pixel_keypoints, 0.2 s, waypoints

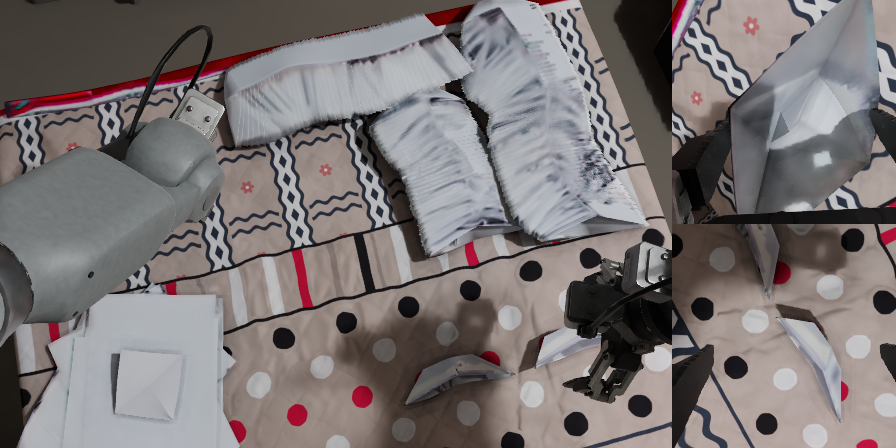R 253 125 1038, -30 27 91, 17 -93 33, 100. L -217 -46 1161, -23 2 97, 83 53 18, 84. Camera 1137, 0 -34 -94

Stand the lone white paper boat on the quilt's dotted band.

R798643500728758499738592501 L342464492372504492302435494
